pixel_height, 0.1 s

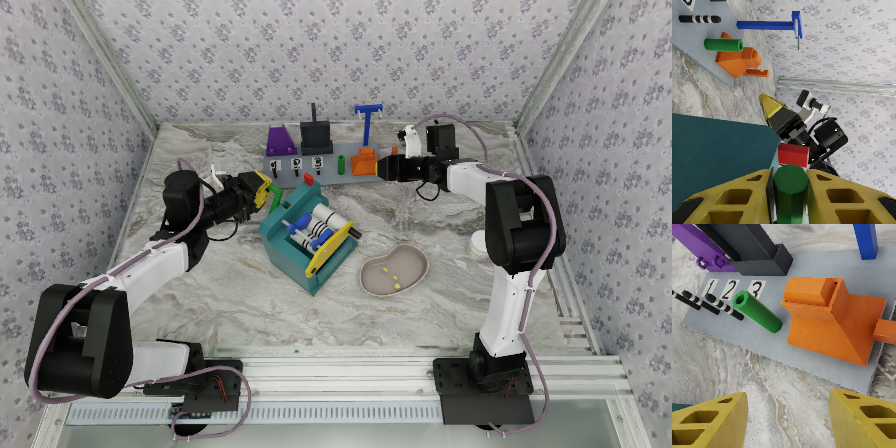R 121 754 610, -67 56 48, 74 49 46, 40. L -156 643 474, 73 21 65, 13 -98 17, 15. Camera 855, -1 86 50, 100 1 0

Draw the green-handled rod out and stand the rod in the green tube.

R385168101500500500501 L259181215505502496485
